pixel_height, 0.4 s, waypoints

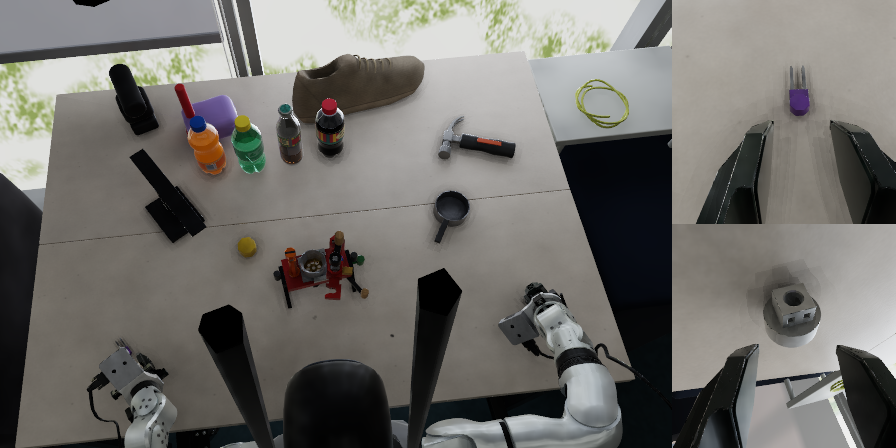R 383 994 331, 21 82 53, -59 -32 74, 43. L -391 1012 211, -54 58 61, 75 0 66, 31. Camera 1047, -1 90 44, 100 1 0

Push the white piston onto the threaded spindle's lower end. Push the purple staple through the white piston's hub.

R537296023505503504501 L129358009498498499501
